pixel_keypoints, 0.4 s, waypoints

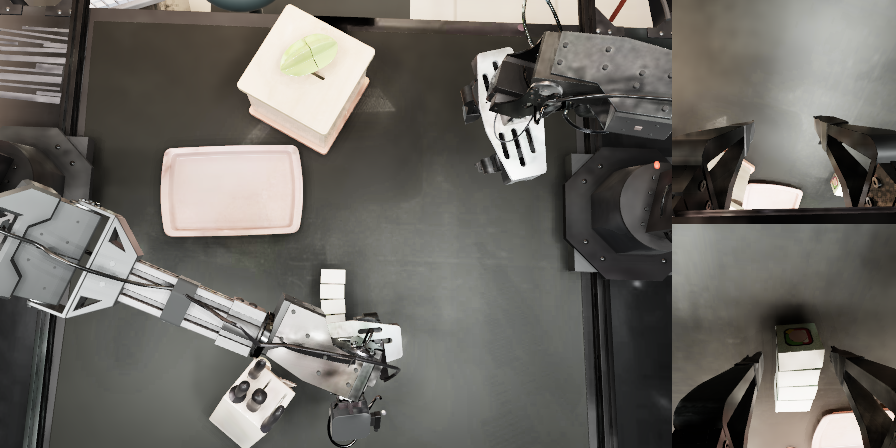R 1 149 709, -8 1 100, -99 9 -8, 52. L 186 -110 635, -1 13 99, 23 97 -13, 52. Camera 766, 1 -14 -99

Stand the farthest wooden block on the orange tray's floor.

R508676524523644521473652518 L673325500647416499633335500
